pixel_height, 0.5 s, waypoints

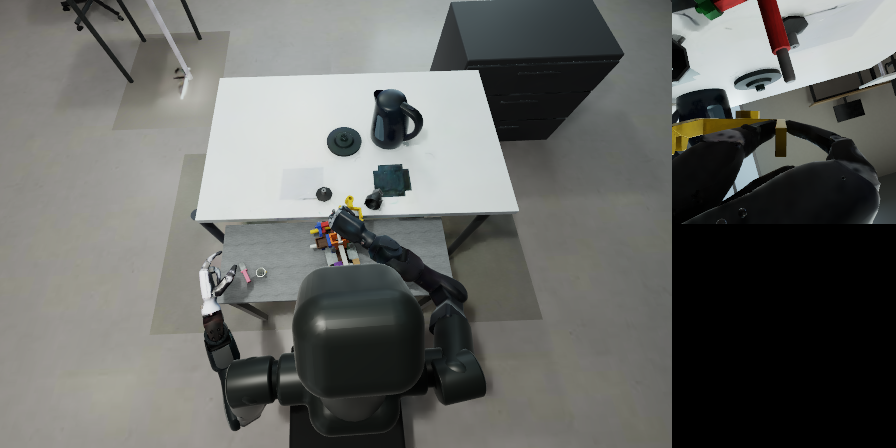R -5 930 449, -16 42 90, -96 -28 -4, 5, tips 0 104 164, -1 135 177, -10 98 117, -31 99 119, -48 100 120. L -359 932 282, 69 -2 73, -67 -42 62, 52, tips -7 103 160, -6 177 167, 8 110 110, 33 113 109, 41 114 111. Camera 1092, -1 92 40, 100 2 0

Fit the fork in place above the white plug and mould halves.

R325220162512477469495t500500500 L227261161500500500498t500499500i500500500
